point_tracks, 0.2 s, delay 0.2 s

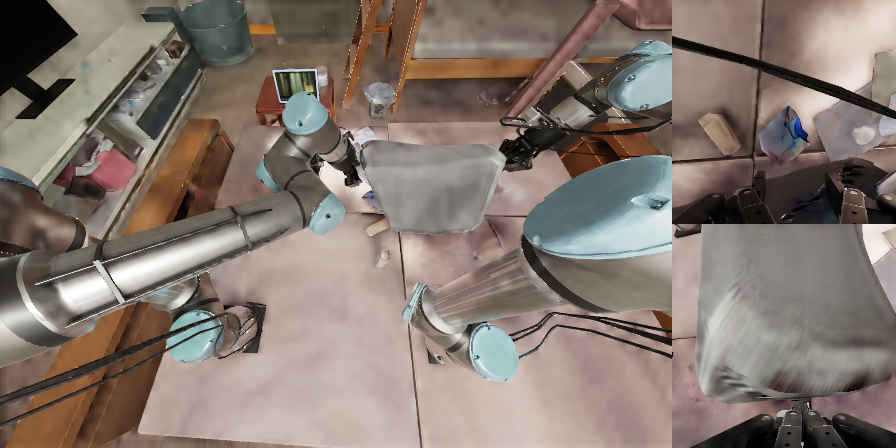R 497 -167 609, -39 51 77, 7 -81 58, 1. L 71 -168 625, 44 12 89, -9 -98 17, 57. Camera 766, -2 -42 -91
0: (536.0, 140.0, 0.517)
1: (492.6, 174.0, 0.603)
2: (490.0, 169.8, 0.615)
10: (342.9, 157.3, 0.518)
11: (356.4, 162.2, 0.632)
12: (359.0, 184.1, 0.619)

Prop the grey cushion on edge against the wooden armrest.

0: (525.0, 143.1, 0.511)
1: (481.7, 176.0, 0.598)
2: (479.7, 171.9, 0.610)
10: (331.6, 152.8, 0.523)
11: (348.5, 159.1, 0.635)
12: (349.6, 180.8, 0.621)
